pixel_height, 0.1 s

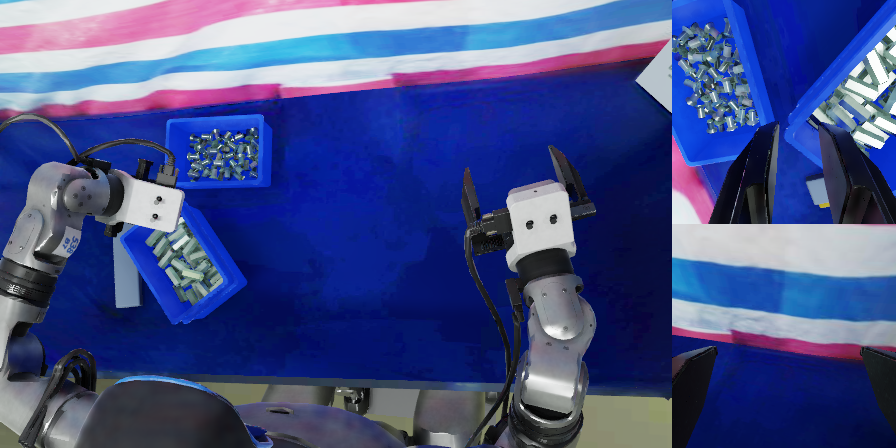R 18 680 137, -23 29 93, 97 4 23, 82. L -411 766 126, 21 98 3, -26 9 -96, 22. Camera 885, -24 96 12, 97 24 0

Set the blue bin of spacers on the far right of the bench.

R511167206 L150240126495541485501
